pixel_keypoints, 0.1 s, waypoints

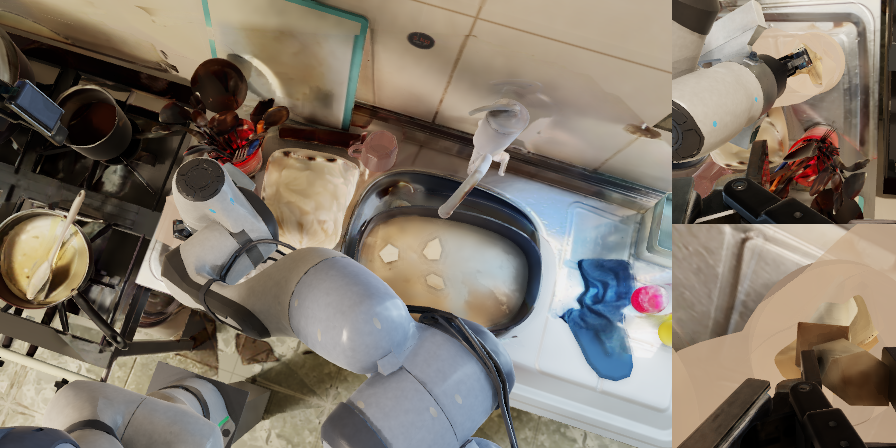R -239 25 1143, -14 26 96, -98 6 -17, 37. L -370 -113 718, 19 38 91, -93 -24 30, 88. Camera 1368, 0 -23 -97

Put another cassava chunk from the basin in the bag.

R374491516397512516360516515 L134275500168351500236377500
